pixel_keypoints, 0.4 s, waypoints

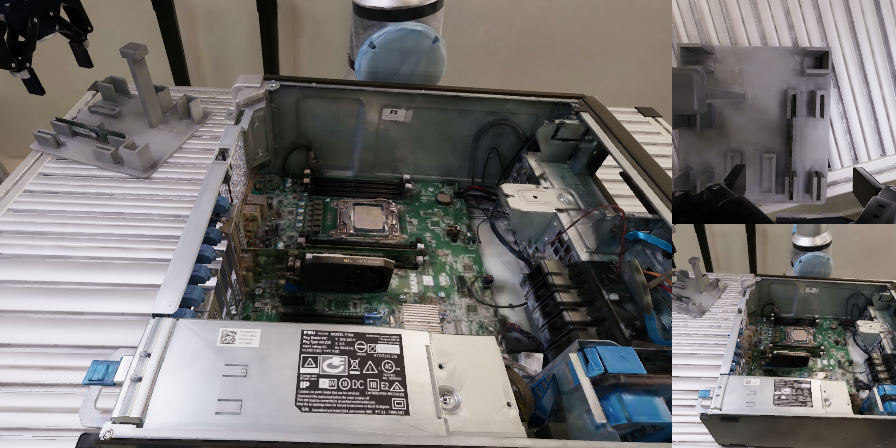R -402 -212 561, -5 69 72, -28 68 -68, 88. Camera 392, 5 -69 -72

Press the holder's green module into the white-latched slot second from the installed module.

R213218587273314569224362578
